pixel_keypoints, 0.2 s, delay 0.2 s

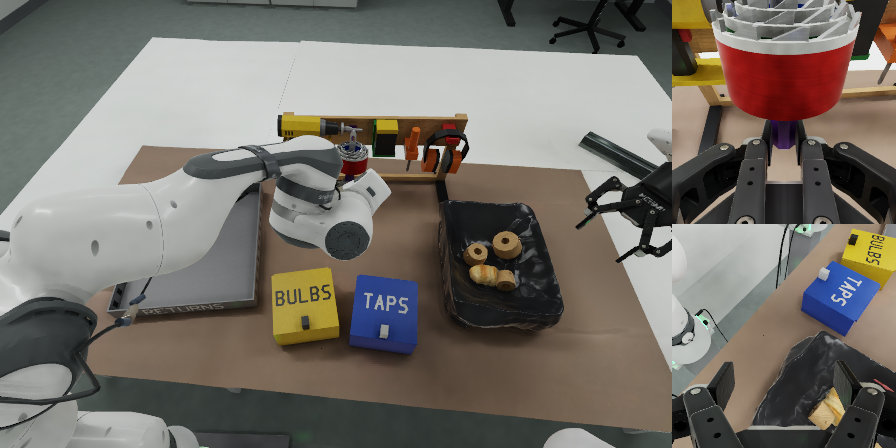R 468 36 613, -61 69 38, -48 -71 51, 78. L 32 -100 854, 5 -37 93, 100 8 -2, 22. Camera 866, -1 -58 -81

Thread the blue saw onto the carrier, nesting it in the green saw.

R824456500 L516497632519462605513462605
